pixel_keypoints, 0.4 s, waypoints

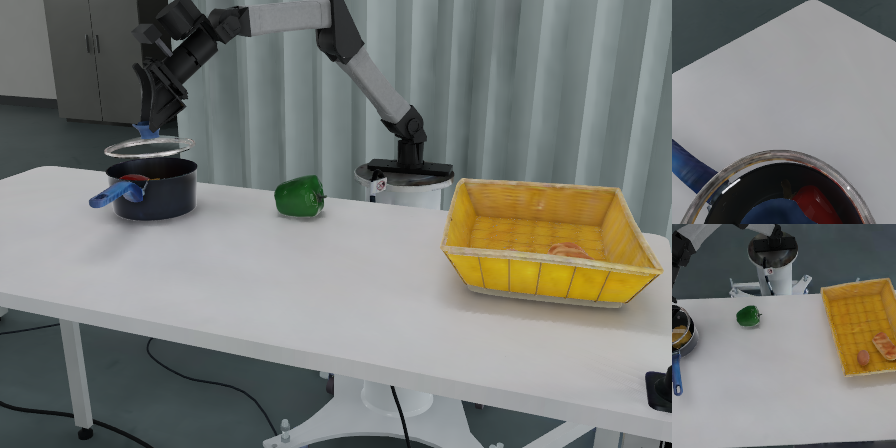R -356 -192 1330, -67 71 -19, -50 -24 83, 57. Camera 441, 0 -94 -34

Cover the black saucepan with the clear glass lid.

R359293505317356515312353490
